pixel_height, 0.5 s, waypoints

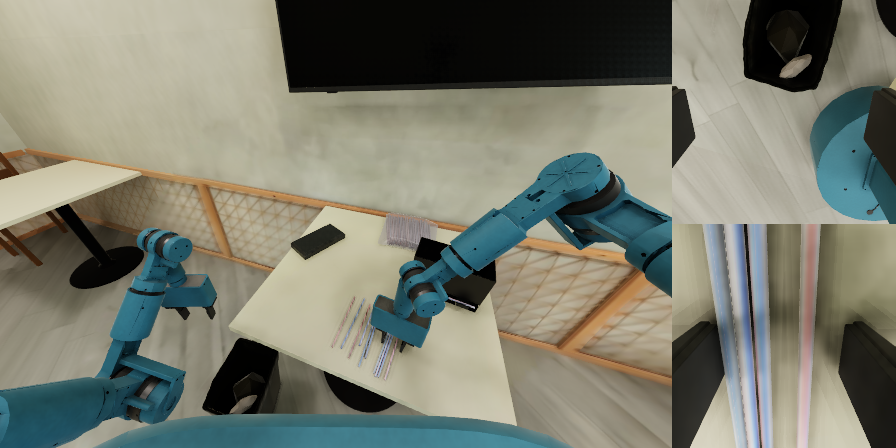R 167 671 346, 0 100 0, 88 0 -48, 47. L -421 631 411, 0 100 1, 100 0 1, 72. Base. Camera 684, 0 58 82, 100 0 0

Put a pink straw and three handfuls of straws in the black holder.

R395343013500500500487 L199314052500500500500 B500500500
